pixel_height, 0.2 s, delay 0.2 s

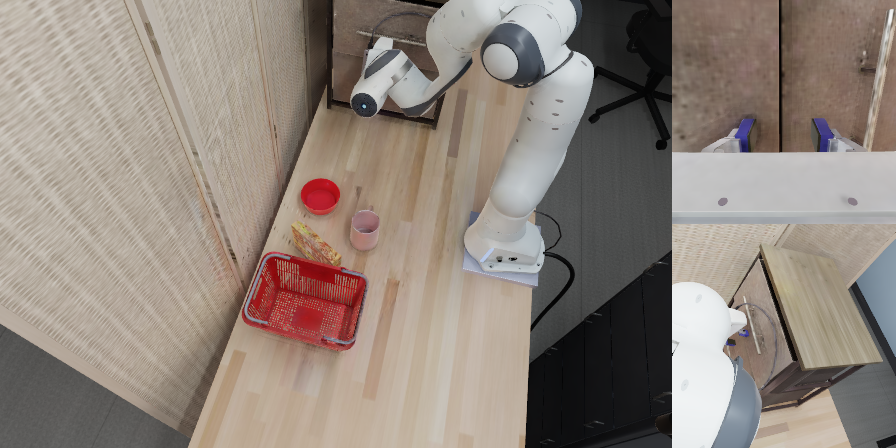R 149 968 1150, 26 34 90, -10 94 -33, 50. Camera 1226, 0 85 53, 100 0 0

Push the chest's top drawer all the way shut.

R385060260501499500499
